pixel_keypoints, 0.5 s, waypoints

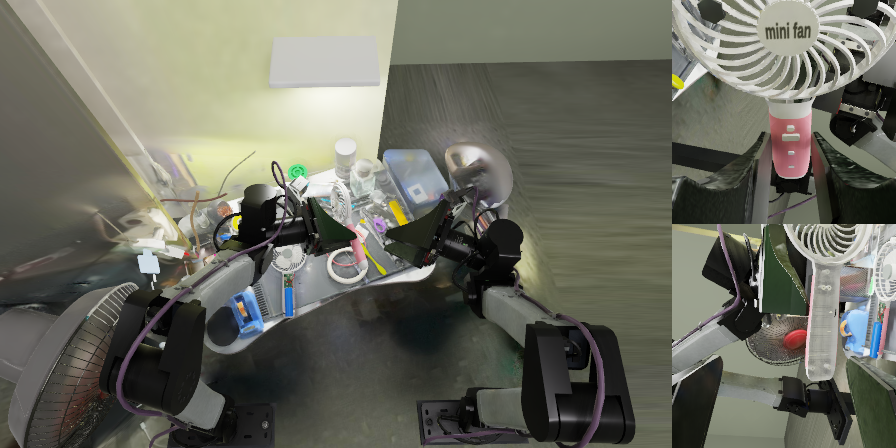R 110 30 727, -90 -37 21, 8 35 94, 87. L 23 27 771, 92 -15 36, 25 -47 -85, 27. Camera 860, -1 -48 -88

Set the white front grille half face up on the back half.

R649552438581508487588533473 L448544480501541538495546504
